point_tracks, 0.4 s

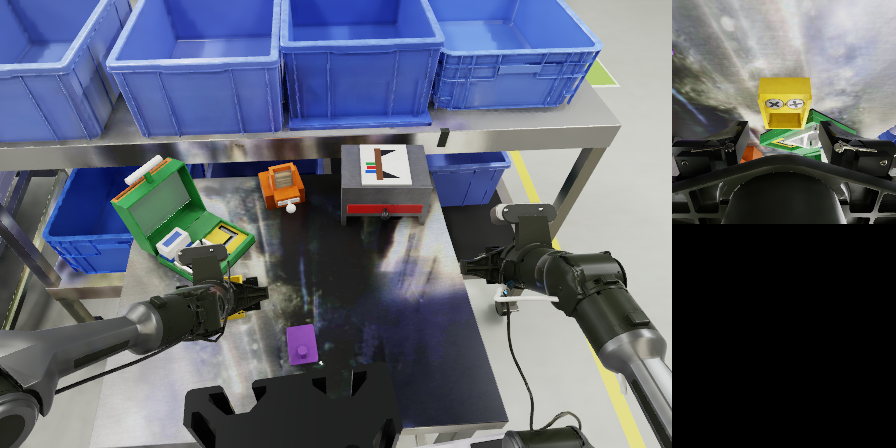R 255 57 702, -6 -2 100, -100 3 -6, 27. L -197 124 788, -9 5 99, -99 11 -9, 75. Camera 739, 0 -66 -76
0: (537.5, 269.5, 0.583)
1: (513.3, 260.0, 0.704)
2: (484.1, 261.0, 0.701)
10: (211.0, 303.0, 0.668)
11: (196.5, 298.2, 0.783)
12: (251.2, 291.3, 0.792)

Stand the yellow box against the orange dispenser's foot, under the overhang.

0: (534.7, 267.7, 0.595)
1: (512.3, 260.6, 0.716)
2: (484.3, 261.8, 0.714)
10: (210.8, 303.2, 0.668)
11: (196.1, 298.4, 0.783)
12: (251.3, 291.5, 0.792)
